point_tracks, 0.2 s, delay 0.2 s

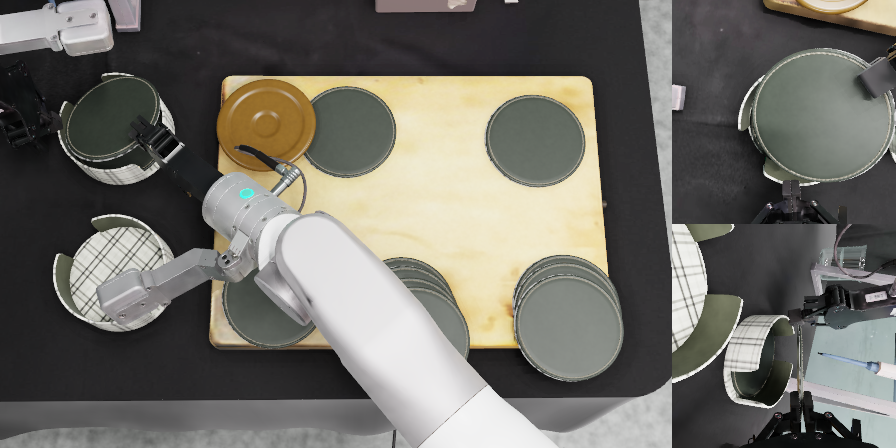R -191 -86 855, -68 -48 55, -29 -51 -81, 4. L -301 -106 905, 27 22 94, 24 93 -29, 0. Camera 873, -2 -29 -96
0: (217.0, 192.6, 0.788)
1: (149.4, 144.2, 0.864)
2: (138.1, 130.1, 0.845)
10: (-25.4, 79.4, 0.793)
11: (51.2, 131.4, 0.902)
12: (48.6, 114.4, 0.908)

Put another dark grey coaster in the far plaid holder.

0: (216.0, 192.6, 0.795)
1: (148.1, 144.0, 0.870)
2: (138.5, 132.2, 0.854)
10: (-24.2, 83.1, 0.797)
11: (51.6, 134.6, 0.906)
12: (48.9, 117.7, 0.912)
